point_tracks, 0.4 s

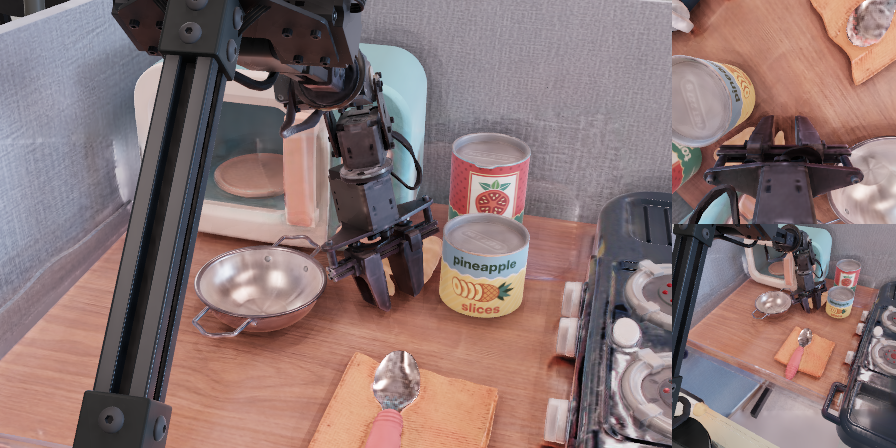R 43 47 727, 22 91 36, -82 37 -44, 24. Camera 413, 0 -87 -49
0: (360.2, 138.4, 0.683)
1: (415.0, 273.7, 0.737)
2: (369.5, 296.7, 0.717)

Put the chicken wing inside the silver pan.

0: (352.6, 141.9, 0.684)
1: (408.0, 276.8, 0.738)
2: (362.1, 300.0, 0.718)
